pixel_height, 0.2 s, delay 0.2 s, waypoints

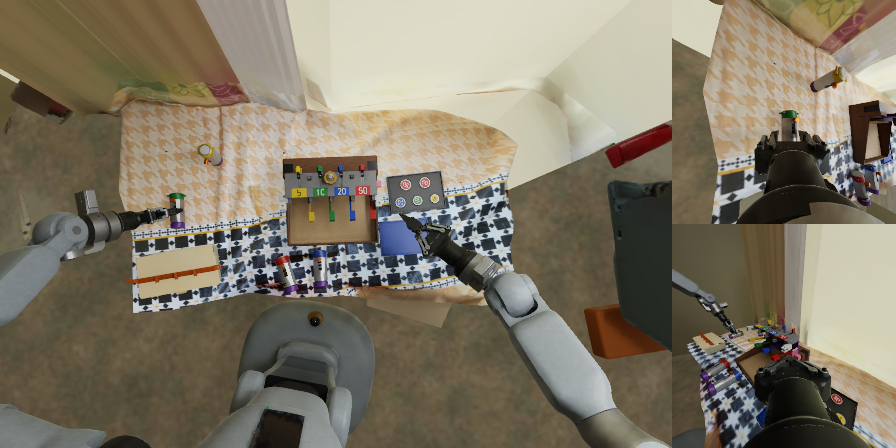R 160 896 115, -70 34 63, 67 0 74, 0. L -463 1056 150, 46 84 30, 87 -50 7, 48. Camera 1082, 0 99 11, 100 0 0

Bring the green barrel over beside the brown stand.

R402216187500500500500 L175211024500500500499
